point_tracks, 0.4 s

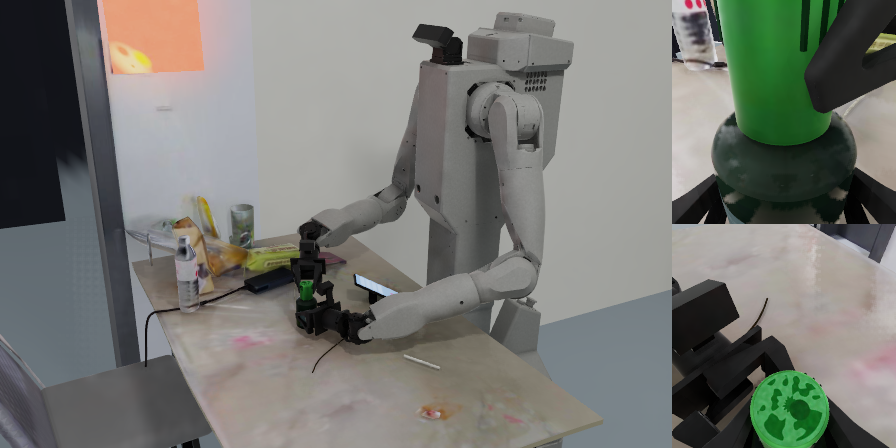R -83 185 1861, -3 70 -71, -100 -1 3, 37. L -84 251 1883, -71 -12 70, 70 -25 67, 62. Camera 926, 0 -94 -34
0: (308.8, 257.8, 1.946)
1: (316.6, 289.3, 1.860)
2: (296.5, 289.1, 1.862)
10: (336.4, 321.1, 1.799)
11: (317.0, 307.0, 1.910)
12: (296.1, 316.7, 1.855)

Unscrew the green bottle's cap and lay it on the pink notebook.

0: (296.9, 258.2, 1.942)
1: (309.0, 288.7, 1.863)
2: (302.2, 289.6, 1.858)
10: (332.1, 323.3, 1.789)
11: (312.5, 309.9, 1.894)
12: (300.8, 314.1, 1.870)
